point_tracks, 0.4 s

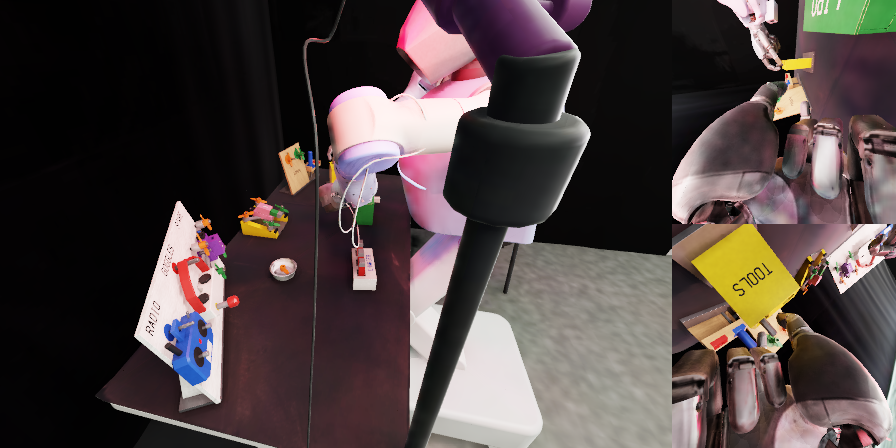R -10 -282 1289, -62 79 -4, 61 45 -65, 30, tips -52 -69 199, -48 -108 199, -28 -75 101, -8 -76 93, 11 -84 84. L 5 -124 1013, 27 -23 93, -72 60 36, 34, tips -49 74 196, -47 116 195, -28 79 96, -7 80 91, 13 87 82. Camera 597, 0 -83 -55
0: (350.6, 138.9, 1.294)
1: (330.4, 158.2, 1.305)
2: (337.3, 161.7, 1.273)
3: (-0.052, -0.069, 0.199)
4: (-0.048, -0.108, 0.199)
5: (-0.028, -0.075, 0.101)
6: (-0.008, -0.076, 0.093)
7: (0.011, -0.084, 0.084)
10: (326.9, 192.6, 0.901)
11: (331.8, 193.1, 1.023)
12: (343.0, 183.2, 1.004)
13: (-0.049, 0.074, 0.196)
14: (-0.047, 0.116, 0.195)
15: (-0.028, 0.079, 0.096)
16: (-0.007, 0.080, 0.091)
17: (0.013, 0.087, 0.082)

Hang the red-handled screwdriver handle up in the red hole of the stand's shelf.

0: (350.5, 138.9, 1.294)
1: (331.4, 158.8, 1.300)
2: (336.1, 161.1, 1.278)
3: (-0.048, -0.078, 0.196)
4: (-0.045, -0.098, 0.196)
5: (-0.028, -0.074, 0.101)
10: (326.9, 192.6, 0.901)
11: (331.6, 193.3, 1.023)
12: (343.2, 183.0, 1.003)
